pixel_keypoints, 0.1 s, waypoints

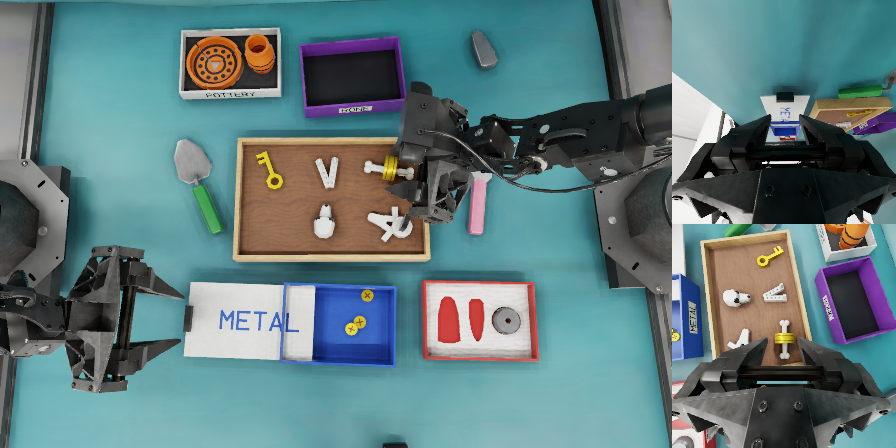R 82 -76 655, -62 4 78, 18 -97 19, 51. L -204 115 575, 50 20 84, 4 -98 20, 47. Camera 673, 0 -20 -98

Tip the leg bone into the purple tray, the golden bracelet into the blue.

R627395510552450506558383506 L239637500337596501330686500
